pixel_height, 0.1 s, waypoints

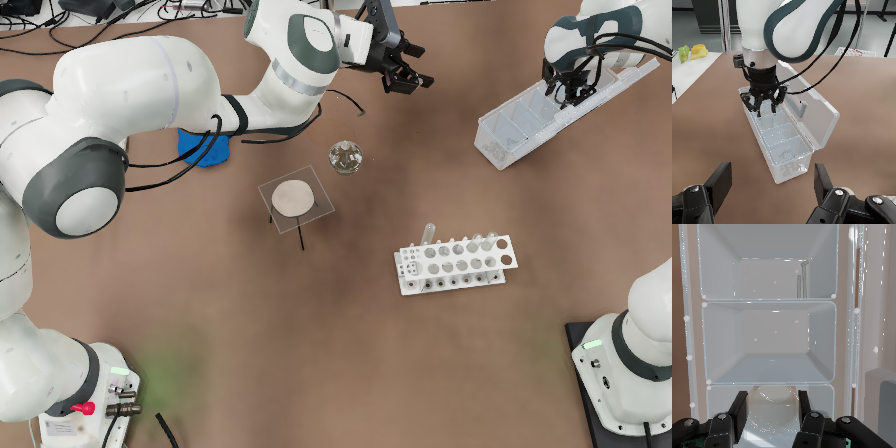R 505 1042 831, 1 100 0, 57 -1 -82, 47. L 150 793 713, 85 50 14, 17 0 -99, 70. Camera 1117, -2 90 44, 100 2 0

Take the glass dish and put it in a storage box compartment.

R555102067499501501461 L424067324500500500501
